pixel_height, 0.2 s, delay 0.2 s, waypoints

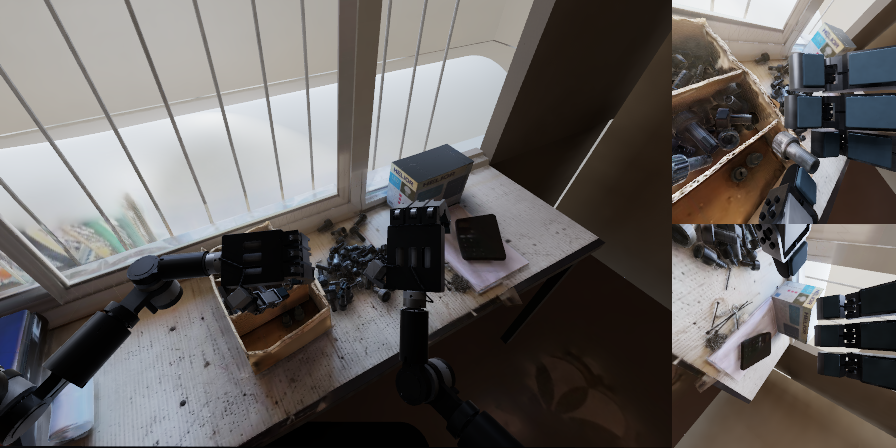R 169 539 489, 40 74 54, -60 66 -45, 41, tips -113 -63 133, -108 -111 133, -83 -129 132, -61 -149 125. L -97 605 409, 12 92 37, 74 -33 59, 0, tips -113 75 122, -97 96 114, -54 88 103, -33 107 96. Base. Camera 779, 0 70 71, 100 0 0

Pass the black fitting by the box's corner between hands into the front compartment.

R410241238500500500499t500500500i500500500m500500500r500500500 L292289167503501502500t499500500i500501501m499501501r499501501 B500500500
